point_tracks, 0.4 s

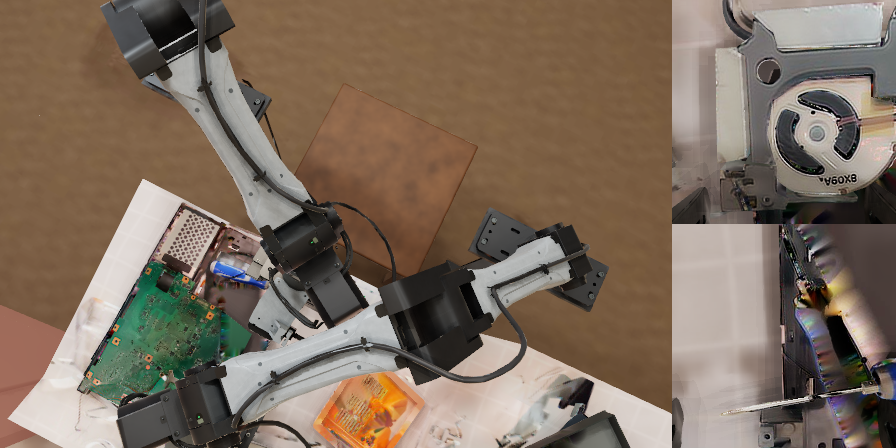R -58 100 757, -14 40 91, -89 -46 7, 97. L -171 282 728, -14 46 87, -89 -44 9, 76. Camera 791, 0 -17 -99
0: (304.5, 263.9, 0.648)
1: (332.2, 307.2, 0.753)
2: (264.9, 271.6, 0.761)
10: (214.8, 402.7, 0.623)
11: (192.6, 399.2, 0.733)
12: (249.0, 430.3, 0.724)

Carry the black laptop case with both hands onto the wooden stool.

0: (305.3, 260.0, 0.652)
1: (321.4, 297.3, 0.758)
2: (277.2, 274.5, 0.763)
10: (214.8, 402.7, 0.623)
11: (192.7, 399.3, 0.733)
12: (248.8, 430.2, 0.724)
